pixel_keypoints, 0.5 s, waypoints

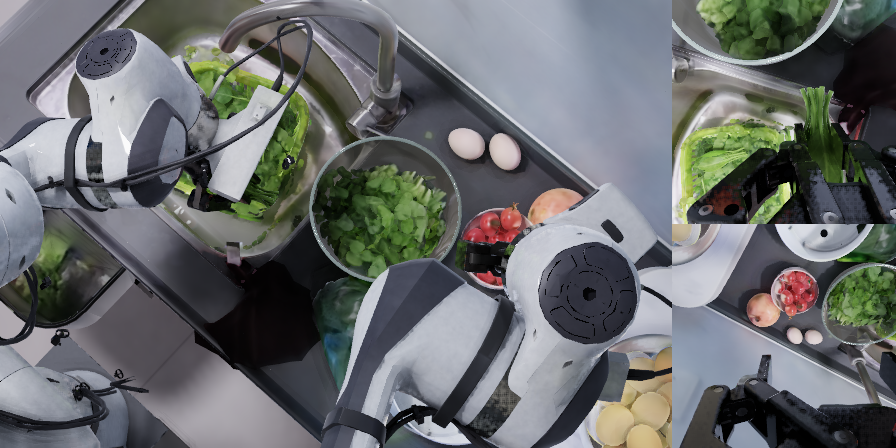R 197 35 1014, 7 -3 100, -99 -11 6, 88. L -118 -48 1290, 33 37 87, -39 89 -23, 26. Camera 1585, 0 -25 -97

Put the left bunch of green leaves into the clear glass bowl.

R707565500 L515404494536488494551436495
